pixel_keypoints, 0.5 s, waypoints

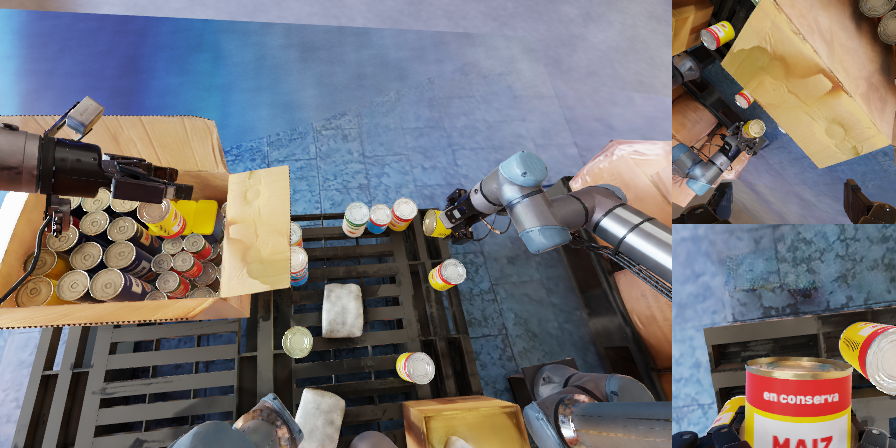R 310 8 885, -21 38 90, -4 92 -39, 74. L -249 -67 513, 73 5 68, -61 -40 69, 87. Camera 1102, 7 -39 -92

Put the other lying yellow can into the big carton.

R597460321563474327563504340 L261420489347422487363454469
